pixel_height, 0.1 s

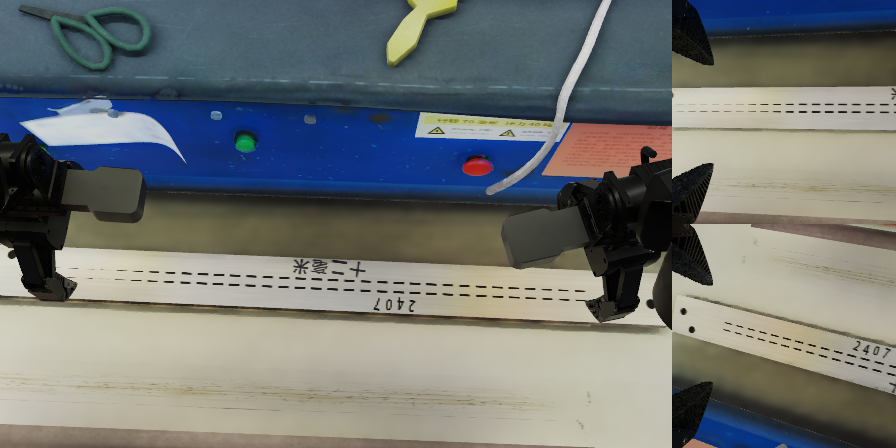R 293 769 246, 5 100 6, -20 -5 98, 94. L -315 775 269, 0 100 2, -4 2 -100, 95. Camera 950, 0 93 37, 100 0 0

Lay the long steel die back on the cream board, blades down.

R568275152498505501501 L089257148498500500500
